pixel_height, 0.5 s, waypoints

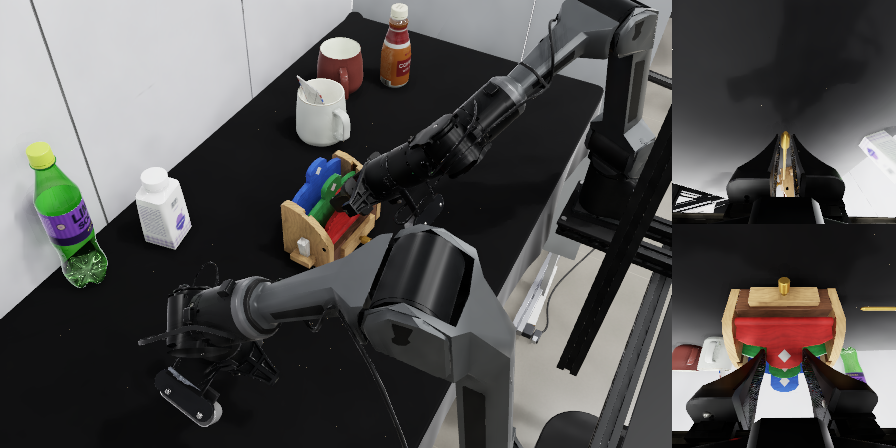R 20 688 726, -56 74 37, -55 0 -83, 44. L -125 743 488, 5 90 44, -81 -22 54, 11. Camera 787, 0 72 70, 100 0 0

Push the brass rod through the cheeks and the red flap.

R349195099500500500456 L244337057503499505489
